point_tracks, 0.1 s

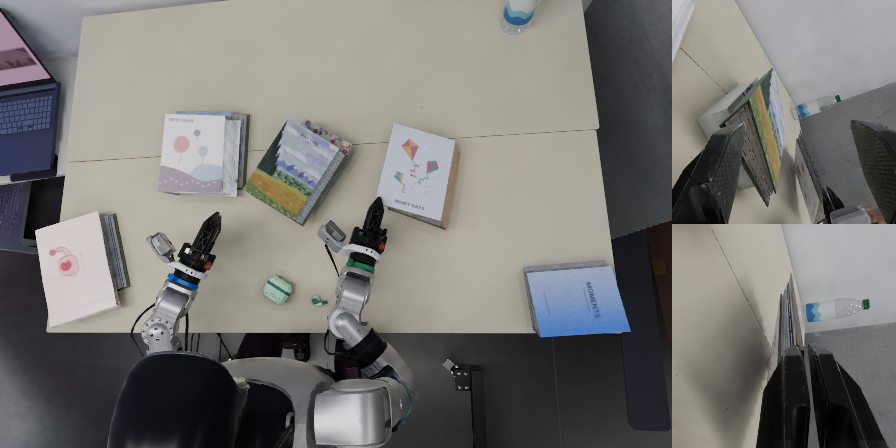R 78 -38 788, 28 -90 32, 11 -30 -95, 2. L -224 -9 794, 42 -90 14, 22 -5 -97, 59. Camera 870, -15 -19 -97
0: (361.3, 263.7, 0.750)
1: (376.9, 205.6, 0.799)
2: (379.3, 201.5, 0.778)
10: (186.8, 277.7, 0.777)
11: (215.5, 217.7, 0.756)
12: (217.7, 220.3, 0.833)

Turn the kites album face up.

0: (367.5, 263.0, 0.745)
1: (381.1, 203.3, 0.791)
2: (383.9, 199.8, 0.772)
10: (186.8, 277.6, 0.777)
11: (215.4, 217.6, 0.755)
12: (217.6, 220.3, 0.833)
